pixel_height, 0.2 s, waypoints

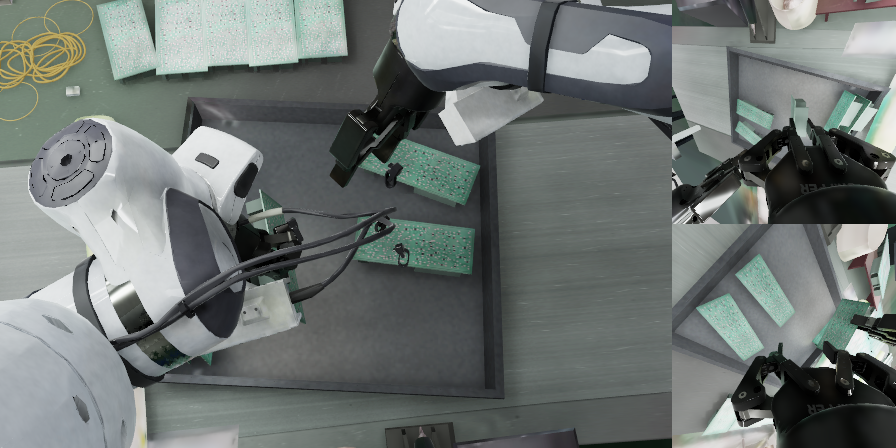R 27 828 467, -37 89 -28, -61 -46 -65, 72. L -70 832 339, 32 94 13, -92 34 -19, 24. Camera 959, 0 90 43, 100 0 0

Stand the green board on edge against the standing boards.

R373155120511489489501 L254282129495509517476
